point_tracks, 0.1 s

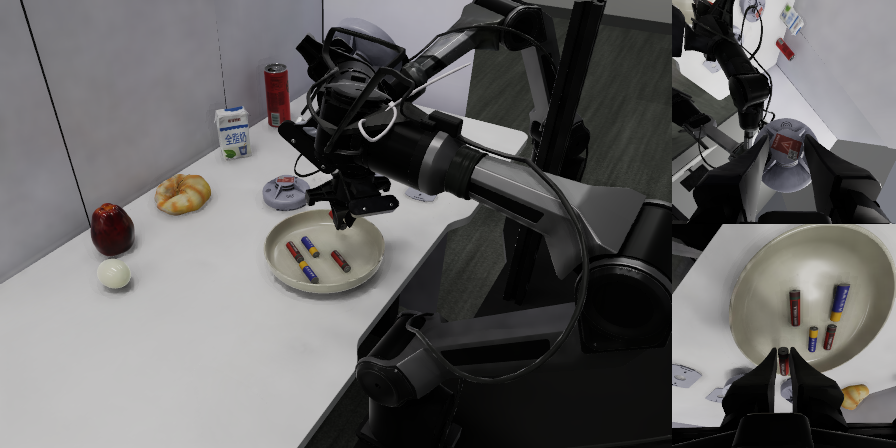R 13 -6 975, -13 67 73, -93 18 -33, 13. L 19 -184 688, 3 -46 89, -75 -60 -28, 42. Camera 651, -1 -80 -60
0: (353.8, 168.6, 0.888)
1: (352.0, 218.7, 0.981)
2: (334.6, 222.1, 0.970)
10: (351.0, 98.0, 0.581)
11: (332.4, 55.0, 0.679)
12: (370.2, 89.8, 0.697)

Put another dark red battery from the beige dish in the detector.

0: (352.0, 130.4, 0.868)
1: (345.3, 198.0, 0.933)
2: (333.4, 197.1, 0.929)
10: (351.1, 97.8, 0.581)
11: (339.6, 61.3, 0.682)
12: (363.6, 83.4, 0.693)
